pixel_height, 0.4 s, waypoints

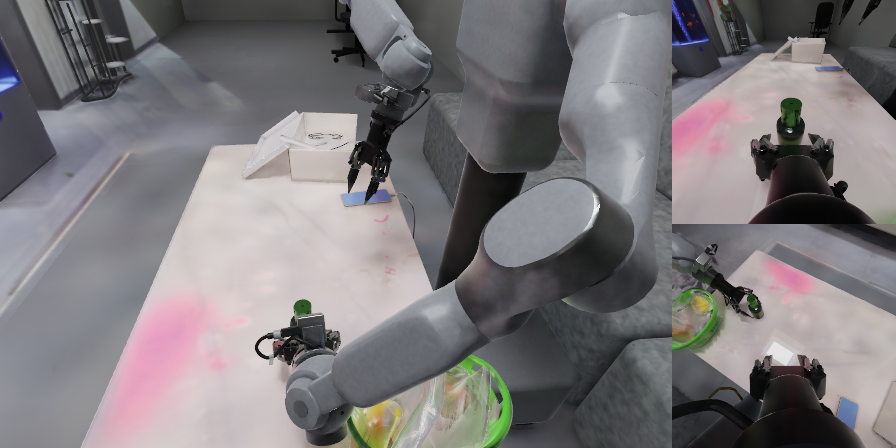R 53 478 741, -30 93 -22, -59 -1 80, 58. L -64 672 494, -16 61 77, 98 0 20, 86. Camera 713, 0 61 80, 100 0 0

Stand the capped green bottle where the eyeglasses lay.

R358194235500500500501 L305334044500500500501
